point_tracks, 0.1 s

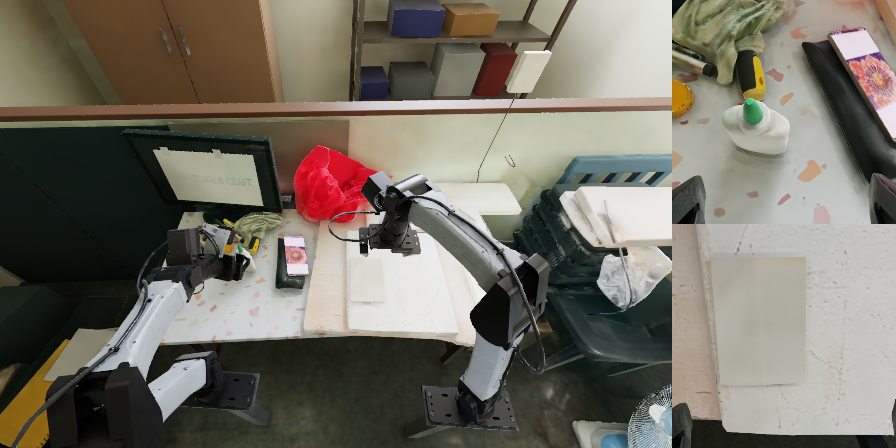R 127 74 738, -3 53 85, 100 1 2, 98. L -286 98 787, 22 -6 97, 96 16 -21, 80. Camera 814, 1 -65 -76
0: (393.8, 228.4, 0.637)
1: (362.1, 251.9, 0.737)
2: (407.1, 252.4, 0.740)
10: (204.4, 268.3, 0.671)
11: (249.6, 262.2, 0.777)
12: (217.9, 255.7, 0.798)

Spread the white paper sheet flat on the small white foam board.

0: (367.1, 227.4, 0.667)
1: (339.1, 251.8, 0.763)
2: (382.6, 254.2, 0.766)
10: (187.1, 275.1, 0.663)
11: (238.7, 267.6, 0.760)
12: (207.5, 254.5, 0.789)
